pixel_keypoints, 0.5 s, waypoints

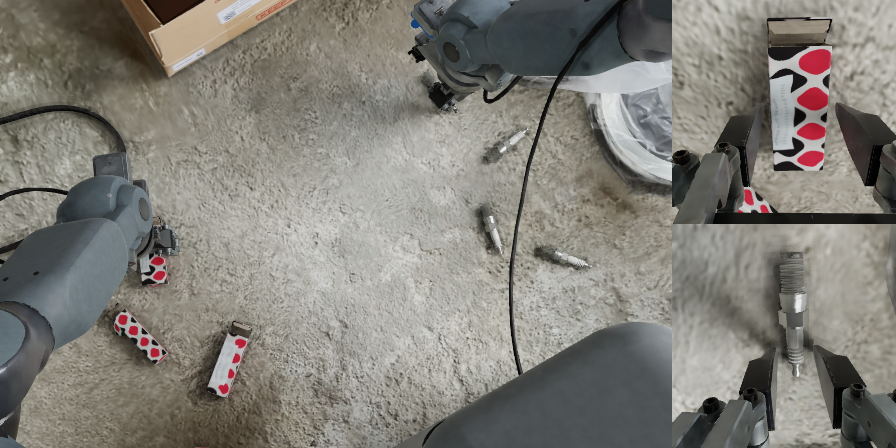R 167 -175 1515, 0 17 99, 78 -62 11, 25. L -259 42 1468, 0 17 99, 99 -14 2, 48. Camera 1476, 0 -17 -99

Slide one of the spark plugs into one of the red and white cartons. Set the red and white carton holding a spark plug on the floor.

R623283500603334500624307500 L301529505339544505295553505
